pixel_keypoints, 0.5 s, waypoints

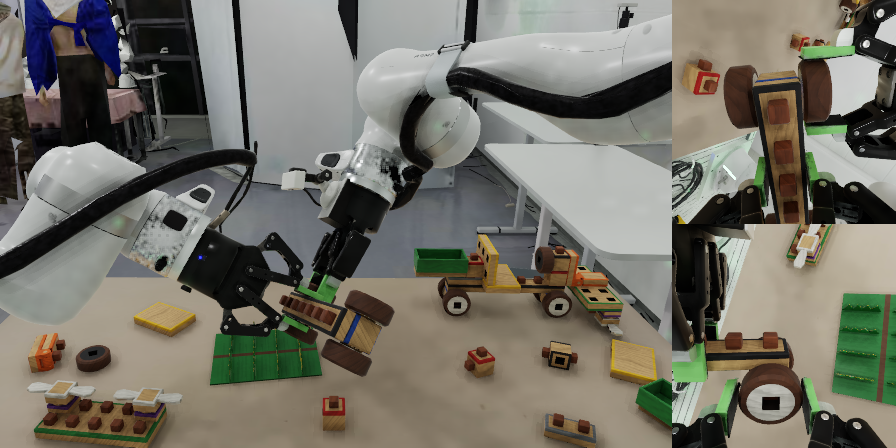R -26 100 728, -44 88 -17, -29 3 96, 52. L -36 110 657, 86 47 19, 43 -88 20, 32. Camera 528, 0 -93 -36

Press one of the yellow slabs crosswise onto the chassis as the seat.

R543476508514591500502586523 L389566497476624493469645502
